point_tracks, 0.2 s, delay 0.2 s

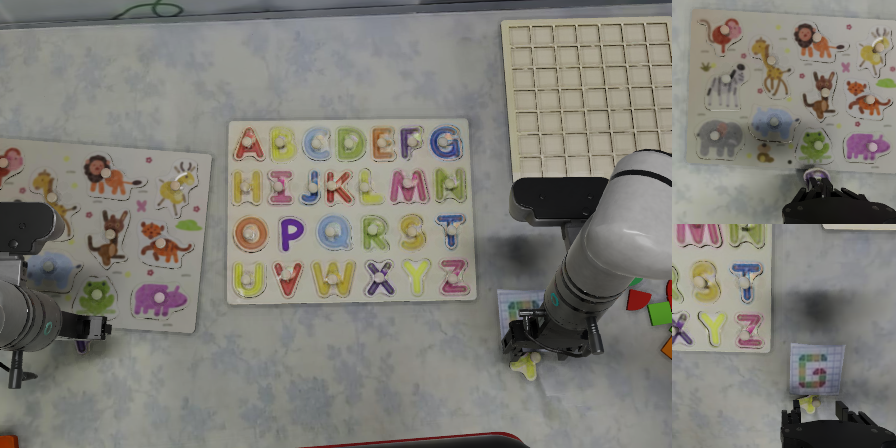R 230 142 815, 1 48 88, 100 -3 0, 49. L -287 120 814, 0 21 98, 100 2 0, 10. Camera 867, 0 -20 -98
0: (568.8, 309.1, 0.710)
1: (509.4, 350.4, 0.815)
2: (570.7, 348.7, 0.815)
10: (38.4, 323.0, 0.697)
11: (94.0, 331.1, 0.814)
12: (67.5, 330.7, 0.814)

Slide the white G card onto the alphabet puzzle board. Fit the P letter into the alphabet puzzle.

0: (575.7, 326.2, 0.694)
1: (513.8, 366.1, 0.799)
2: (577.2, 364.2, 0.799)
10: (86.1, 302.4, 0.695)
11: (132.5, 313.9, 0.813)
12: (112.0, 312.1, 0.813)
